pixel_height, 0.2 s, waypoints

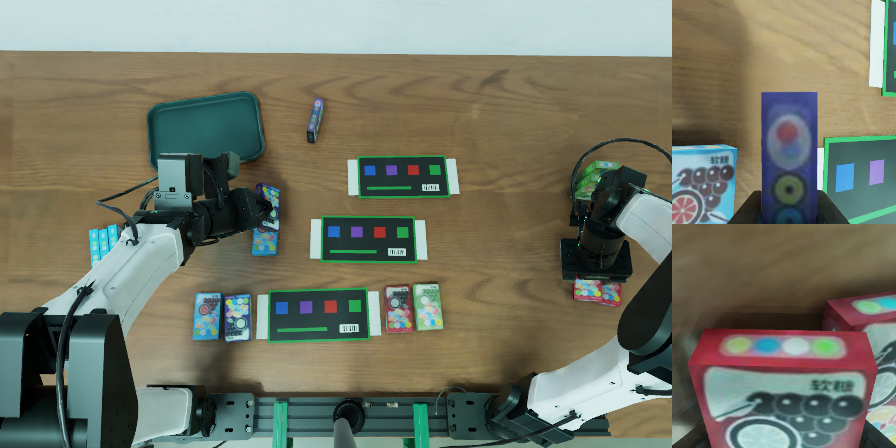R 474 776 170, 32 92 -23, 92 -36 -14, 46. L -124 711 281, 53 73 43, 80 -61 3, 16. Camera 799, 1 94 33, 100 -1 0

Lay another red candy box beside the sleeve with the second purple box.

R587278022500500500498 L278222078499503488499
